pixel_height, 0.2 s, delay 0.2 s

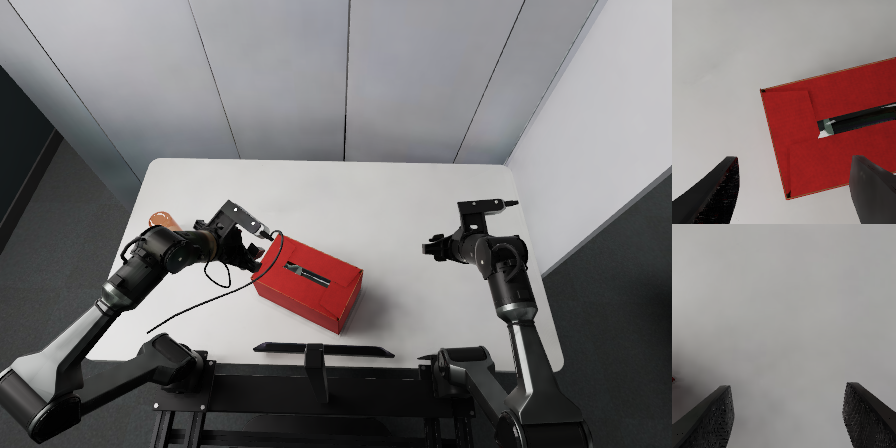R 255 720 382, -3 85 53, 100 0 6, 60. L -187 702 373, 35 81 47, 81 0 -59, 60. Camera 978, 0 86 51, 100 0 0

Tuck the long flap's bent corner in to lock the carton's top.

done
